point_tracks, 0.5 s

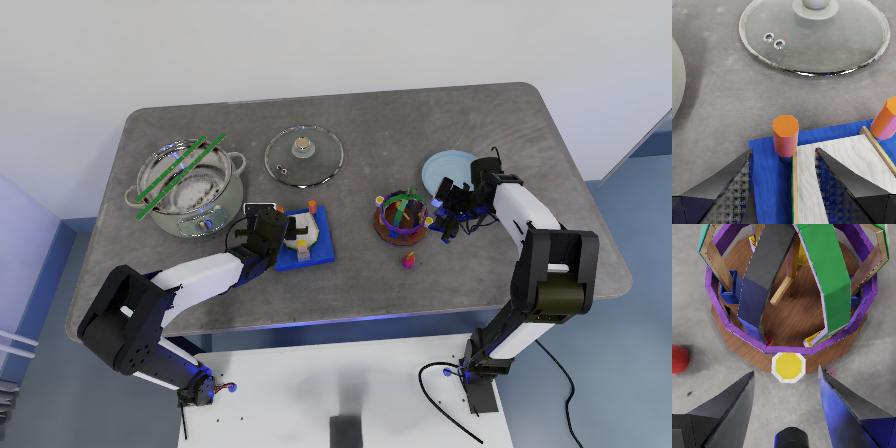R 246 -8 941, -42 24 87, 46 -77 44, 38. L -147 -13 935, 1 -42 91, 100 -2 -1, 38. Camera 891, -2 -50 -87
0: (470.3, 207.2, 0.836)
1: (430.8, 229.8, 0.928)
2: (439.0, 211.7, 0.954)
10: (268.3, 241.1, 0.826)
11: (288.2, 218.4, 0.934)
12: (264.8, 218.8, 0.935)

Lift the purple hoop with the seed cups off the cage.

0: (465.0, 208.3, 0.850)
1: (429.4, 224.2, 0.951)
2: (432.3, 218.2, 0.960)
10: (268.3, 241.1, 0.826)
11: (288.2, 218.5, 0.934)
12: (264.8, 218.8, 0.935)
